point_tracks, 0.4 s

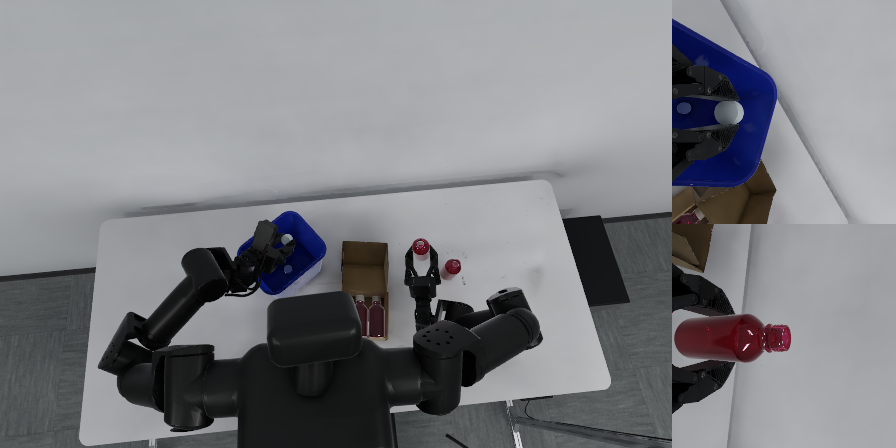R 273 81 1378, 8 -82 57, 97 -6 -22, 50. L -150 51 1295, 35 -29 89, 86 48 -18, 30. Camera 1512, 0 -35 -94
0: (422.4, 282.8, 1.310)
1: (410.2, 249.8, 1.386)
2: (432.3, 248.9, 1.371)
10: (266.5, 254.9, 1.188)
11: (293.1, 244.9, 1.290)
12: (279.3, 236.9, 1.299)

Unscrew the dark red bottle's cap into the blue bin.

0: (418.5, 296.4, 1.390)
1: (416.7, 264.9, 1.465)
2: (424.9, 266.4, 1.462)
10: (266.8, 256.8, 1.193)
11: (296.4, 249.2, 1.294)
12: (276.9, 237.5, 1.307)
